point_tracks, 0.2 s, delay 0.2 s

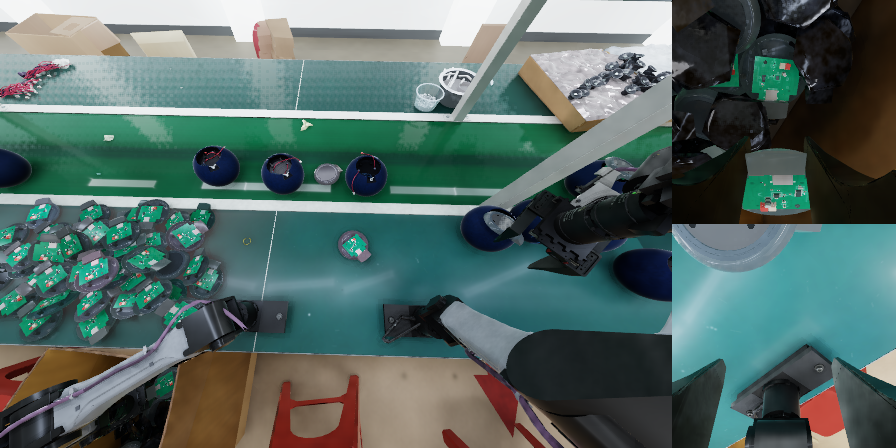R 386 54 398, 14 26 96, 69 67 -28, 76. L -661 601 663, -37 54 76, -50 -80 32, 38. Camera 1145, 0 -39 -92
0: (581.0, 239.4, 0.283)
1: (497.3, 234.2, 0.411)
2: (540.7, 266.3, 0.384)
10: (133.2, 400.2, 0.572)
11: (147.2, 385.4, 0.673)
12: (150.2, 403.3, 0.654)

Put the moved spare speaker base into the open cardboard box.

0: (581.0, 239.5, 0.283)
1: (497.1, 234.0, 0.411)
2: (540.9, 266.4, 0.384)
10: (162.5, 386.2, 0.662)
11: (172.7, 380.3, 0.757)
12: (174.0, 385.6, 0.750)
